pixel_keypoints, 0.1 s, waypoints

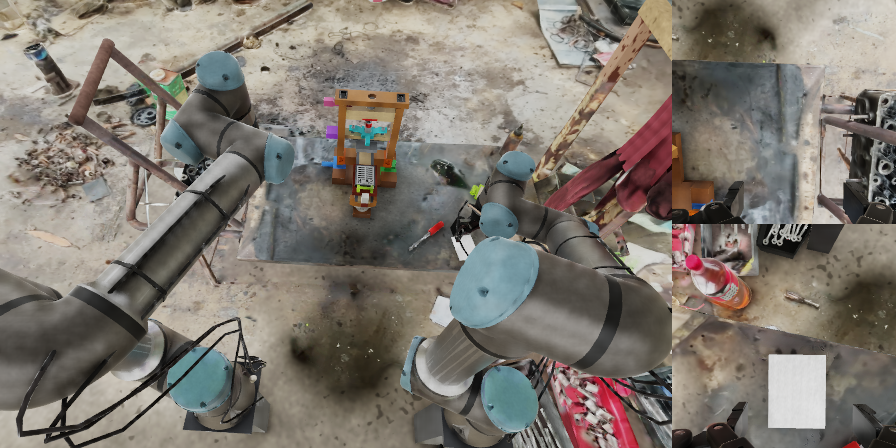R 387 38 1084, -3 54 84, -99 12 -11, 84. L -204 -152 938, -1 36 93, -100 -3 0, 82. Camera 1015, 2 -54 -84

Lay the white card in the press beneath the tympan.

R644497534648527531612534530 L407367500396408500440410500
